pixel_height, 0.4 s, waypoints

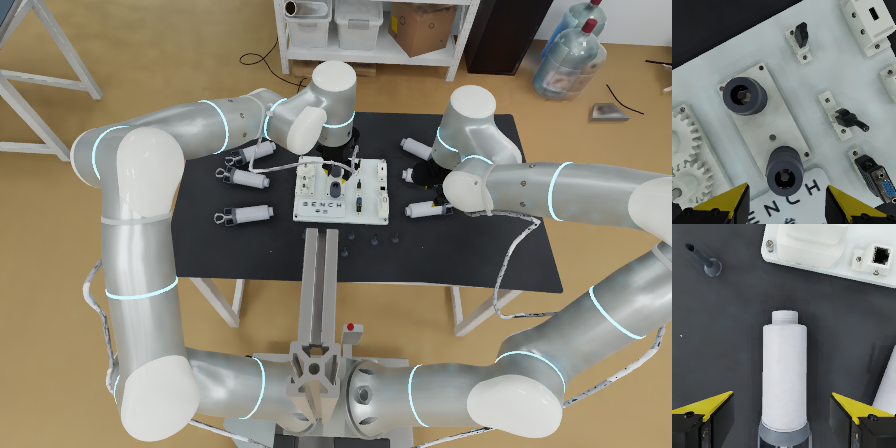R 313 934 633, 0 100 0, -16 0 99, 59. L 25 924 692, 0 100 0, 85 0 -53, 48. Camera 1034, 2 87 49, 100 -3 0

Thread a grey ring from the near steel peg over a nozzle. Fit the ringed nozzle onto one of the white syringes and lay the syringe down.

R428209021500500500501 L336184066500500500501
